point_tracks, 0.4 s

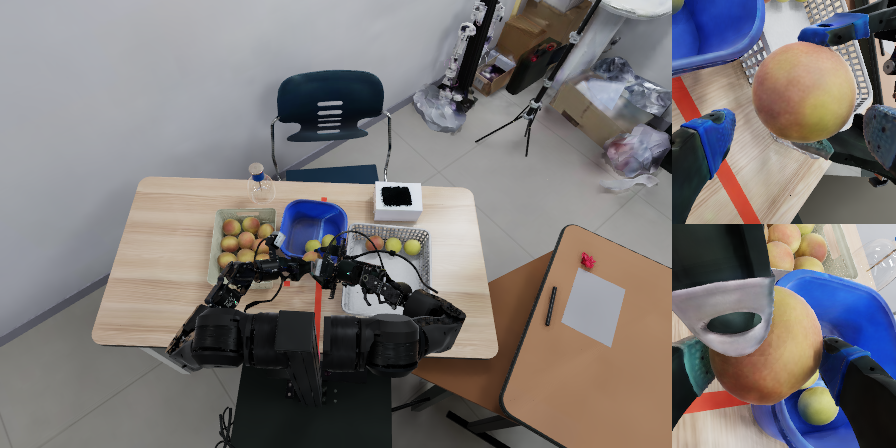R -62 105 1159, -79 -16 59, 21 -98 1, 51. L -80 113 1152, 82 -5 57, 57 -1 -82, 72. Camera 1231, 2 -49 -87
0: (348.3, 271.3, 1.088)
1: (311.1, 274.1, 1.159)
2: (316.4, 249.1, 1.160)
10: (267.8, 269.6, 1.083)
11: (316.0, 265.9, 1.114)
12: (298.9, 263.5, 1.189)

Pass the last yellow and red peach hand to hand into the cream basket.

0: (347.3, 271.5, 1.088)
1: (310.0, 273.8, 1.157)
2: (315.2, 249.8, 1.159)
10: (273.2, 267.8, 1.089)
11: (319.1, 263.4, 1.127)
12: (305.3, 261.4, 1.187)
